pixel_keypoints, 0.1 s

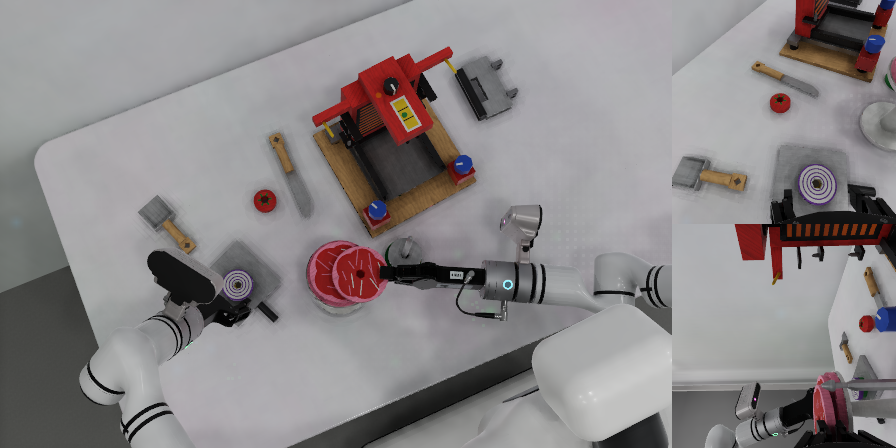R 71 71 1301, -100 -6 1, 0 24 97, 9. L -166 102 1366, 28 -20 94, 83 54 -13, 62. Camera 1420, 0 -23 -97

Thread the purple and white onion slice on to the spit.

R634580491550571494549574488 L356637500413626500366578500
